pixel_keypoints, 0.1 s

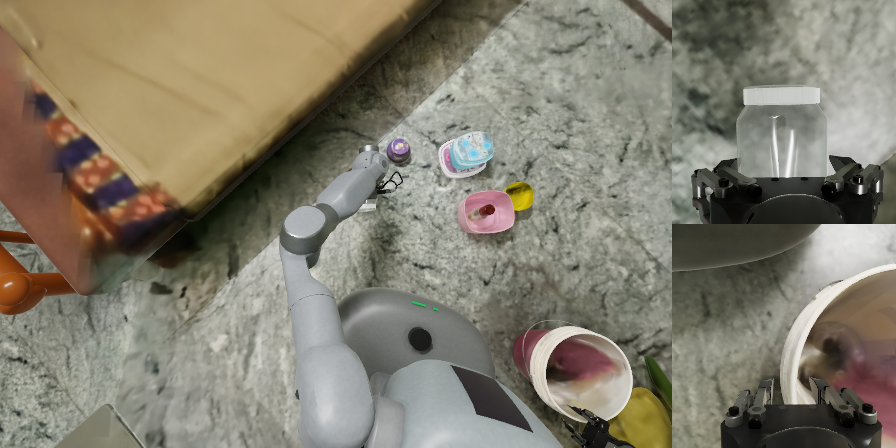R 663 544 1002, -5 0 100, 43 -90 2, 40. L 99 -126 1291, 1 12 99, -100 7 0, 97. Camera 1305, -1 -12 -99

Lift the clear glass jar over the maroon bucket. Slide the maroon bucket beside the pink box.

R763821500728787501731777500 L530438501517451501537449501
